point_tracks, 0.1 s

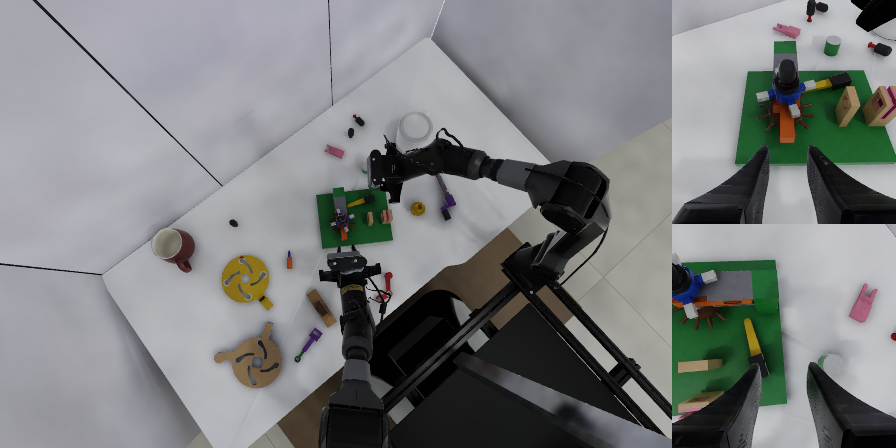R 98 -112 944, -50 13 86, -6 -99 11, 33. L 26 68 928, -9 -64 76, 99 -12 2, 28. Camera 1022, 0 -20 -98
0: (405.7, 167.7, 0.841)
1: (375.3, 190.0, 0.941)
2: (373.9, 169.6, 0.947)
10: (352.3, 288.4, 0.836)
11: (355.9, 250.2, 0.928)
12: (337.0, 252.4, 0.928)

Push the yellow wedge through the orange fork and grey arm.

0: (402.3, 170.5, 0.873)
1: (380.9, 198.4, 0.974)
2: (374.1, 180.2, 0.983)
10: (352.5, 288.4, 0.836)
11: (356.2, 250.2, 0.928)
12: (337.1, 252.4, 0.928)
